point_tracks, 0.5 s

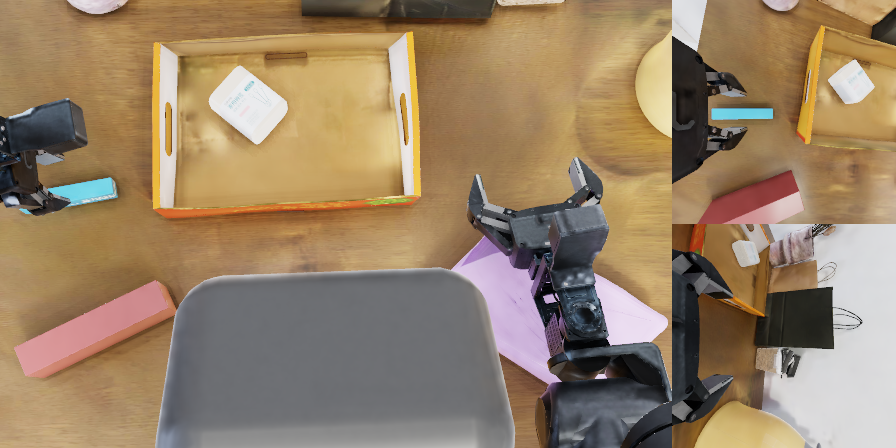R 213 -71 971, -17 -87 46, 99 -17 4, 107. L -349 -54 1043, 26 15 95, 19 96 -21, 50. Camera 1082, 0 -21 -98
0: (550.7, 254.9, 0.915)
1: (467.2, 171.3, 0.968)
2: (574.8, 153.2, 0.973)
10: (-10.1, 158.3, 0.928)
11: (56.4, 207.7, 1.036)
12: (49.4, 153.7, 1.050)

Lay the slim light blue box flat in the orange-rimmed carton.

10: (9.2, 174.3, 0.979)
11: (70.6, 220.1, 1.086)
12: (63.9, 169.0, 1.101)
